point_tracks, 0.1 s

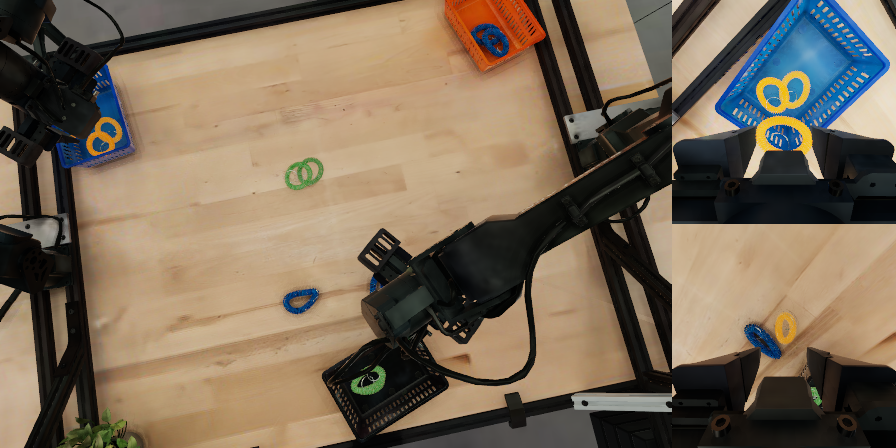R 106 101 645, -12 28 95, 77 63 -9, 44. L -387 -155 655, 4 16 99, 50 -86 12, 48. Camera 714, -1 -16 -99
0: (433.4, 278.8, 0.531)
1: (390.0, 277.5, 0.648)
2: (423.3, 305.0, 0.643)
10: (22.0, 84.6, 0.537)
11: (94.5, 103.9, 0.659)
12: (69.1, 141.1, 0.651)

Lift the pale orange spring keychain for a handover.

0: (432.4, 279.5, 0.538)
1: (390.3, 278.3, 0.655)
2: (423.3, 305.4, 0.649)
10: (20.1, 82.7, 0.539)
11: (83.7, 113.8, 0.659)
12: (73.8, 127.8, 0.655)
